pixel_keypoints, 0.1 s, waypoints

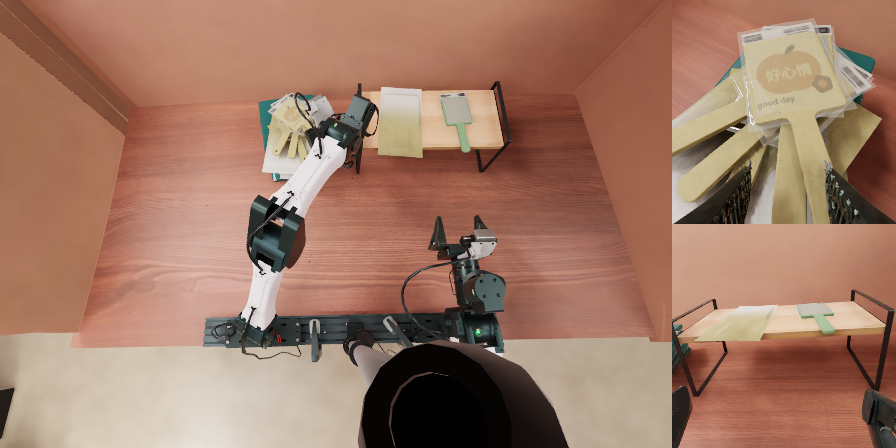R 288 -6 724, -3 -95 30, 100 -1 5, 91. L -60 -251 836, -50 -38 77, 80 -54 25, 43. Camera 900, -2 -31 -95

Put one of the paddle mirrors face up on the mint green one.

R629572500 L510375541491350523474373523
